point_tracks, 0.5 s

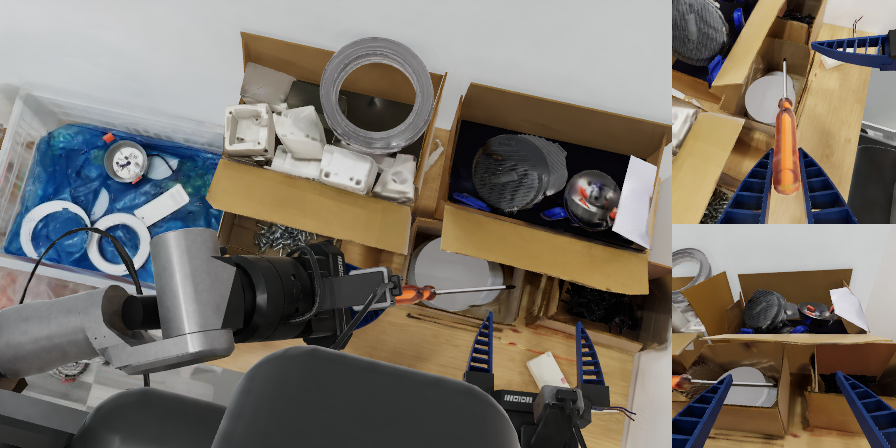R 235 125 995, 9 -89 44, 99 11 2, 102. L 44 88 996, 66 6 75, 12 97 -19, 23. Camera 1146, 0 -20 -98
0: (535.1, 430.4, 0.942)
1: (482.8, 323.8, 0.994)
2: (584.2, 335.0, 0.997)
10: (303.7, 297.9, 0.906)
11: (375.3, 315.6, 0.992)
12: (370.4, 279.5, 1.000)

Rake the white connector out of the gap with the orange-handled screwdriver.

10: (321.3, 302.0, 0.905)
11: (390.0, 309.7, 0.993)
12: (387.7, 293.0, 0.997)
